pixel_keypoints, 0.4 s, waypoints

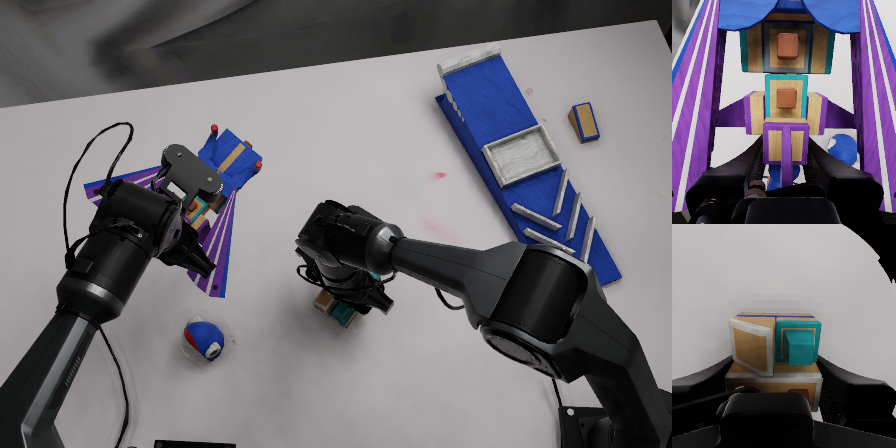R 19 105 838, 11 41 91, 80 51 -33, 63. L -227 12 715, -16 8 98, 77 64 7, 31. Camera 843, -10 -41 -91

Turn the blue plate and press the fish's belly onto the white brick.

R496559500498584493513613506 L317503500339520498327506502
